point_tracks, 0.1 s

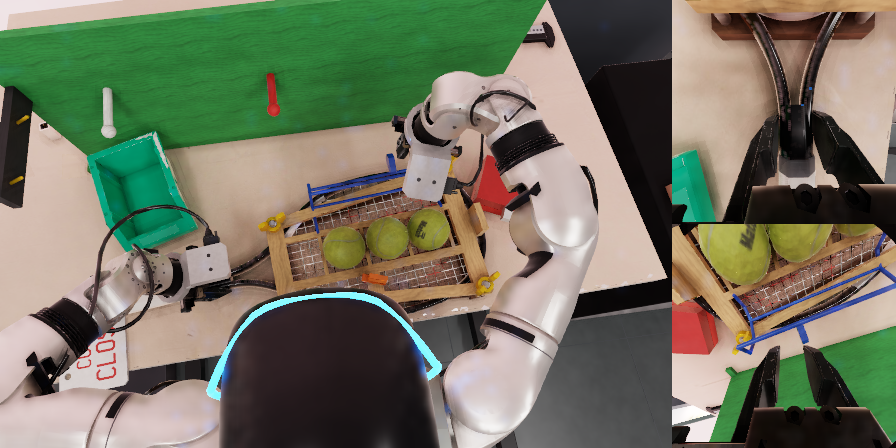R 113 -103 626, -11 20 97, -98 -15 -8, 25. L -183 93 675, 48 16 86, 24 92 -30, 30. Camera 692, 0 -31 -95
0: (439.2, 120.5, 0.509)
1: (425.4, 158.3, 0.628)
2: (396.3, 153.3, 0.624)
10: (161.7, 277.4, 0.571)
11: (226.4, 295.8, 0.667)
12: (221.5, 266.0, 0.682)

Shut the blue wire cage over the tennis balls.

0: (432.1, 117.5, 0.505)
1: (422.0, 152.2, 0.625)
2: (392.5, 151.0, 0.621)
10: (161.7, 277.4, 0.571)
11: (224.9, 286.7, 0.671)
12: (223.0, 274.9, 0.678)
